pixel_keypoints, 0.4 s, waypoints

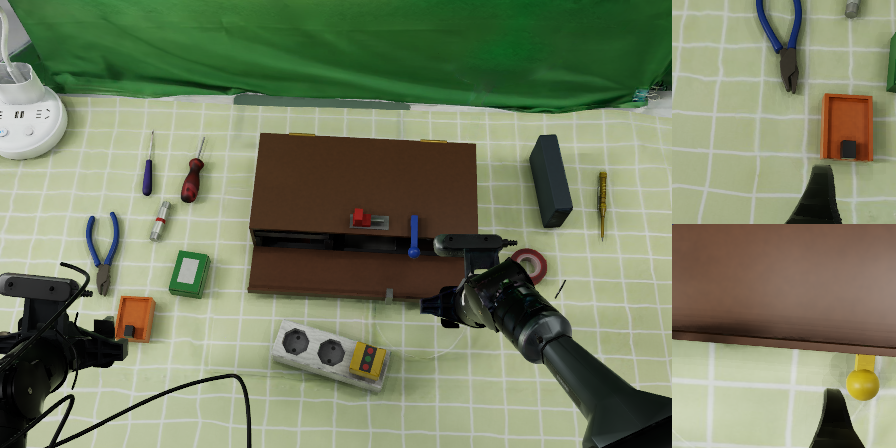R 182 120 1018, 0 22 98, 100 -3 1, 37. L -304 123 882, 4 -17 98, 100 5 -3, 57. Camera 1027, 0 -42 -91

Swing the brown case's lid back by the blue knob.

R599570436560552445606547447 L209703500284654500218648500
